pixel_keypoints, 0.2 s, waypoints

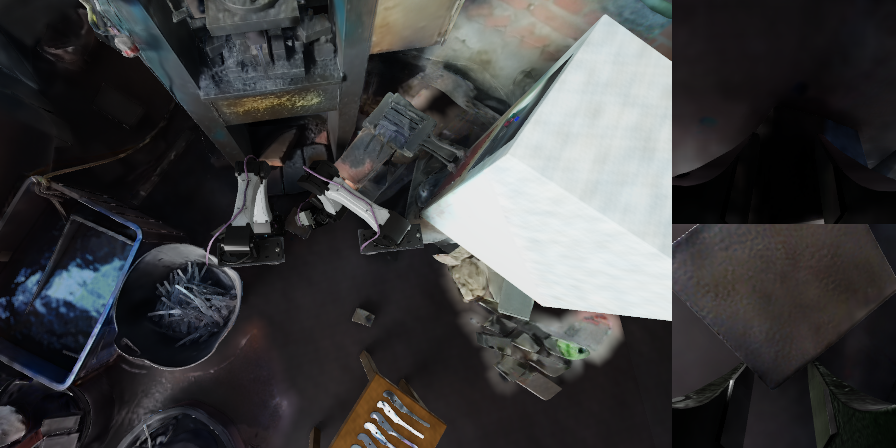R -106 -23 1256, -64 27 72, -38 -92 0, 43. L -246 3 1292, 3 -4 100, -9 -100 -4, 45. Camera 1323, 4 -18 -98

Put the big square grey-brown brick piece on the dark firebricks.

R485468453471488455467472453 L443496457452484459453501460
